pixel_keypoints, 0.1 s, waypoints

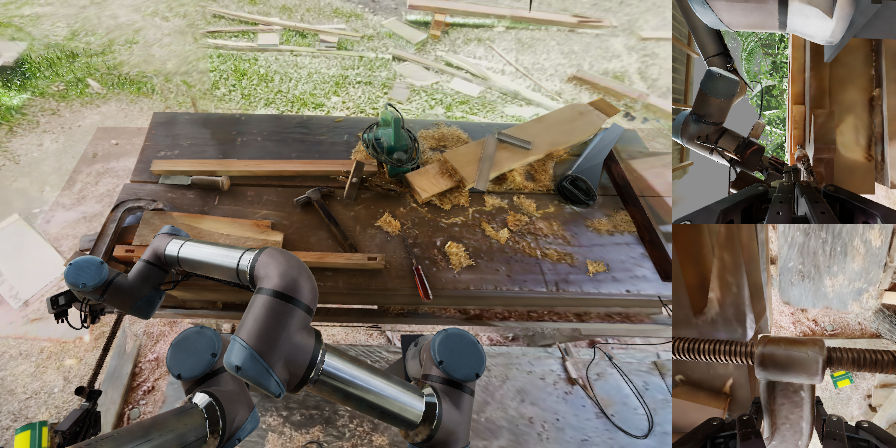R -667 230 932, -45 41 79, -6 87 -49, 50. L -579 409 777, 7 -84 54, -1 54 84, 0. Camera 970, 1 -50 -87

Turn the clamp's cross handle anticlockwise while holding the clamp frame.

R264605499271613489267629509 L192839481225747479220746487
